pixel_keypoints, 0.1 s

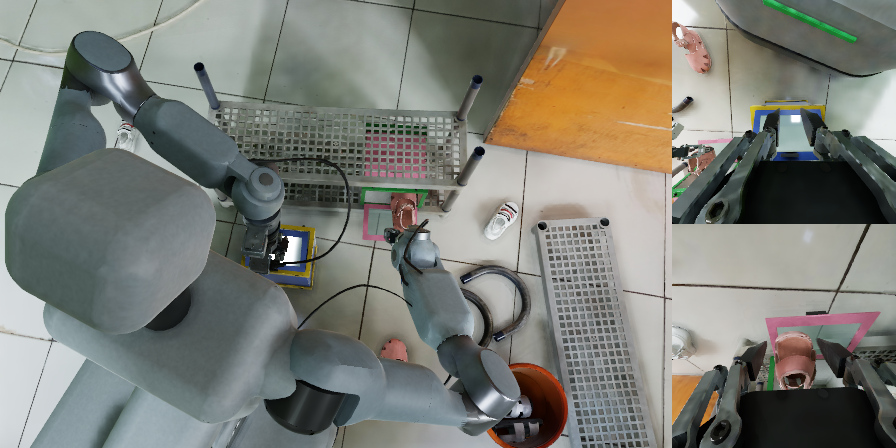R 186 18 1505, 4 -18 98, -100 -6 3, 71. L -150 93 1272, -3 51 86, -99 -11 4, 28. Camera 1521, 0 -29 -96

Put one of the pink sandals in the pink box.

R571548497580526496555524495 L430523500425559500444563500
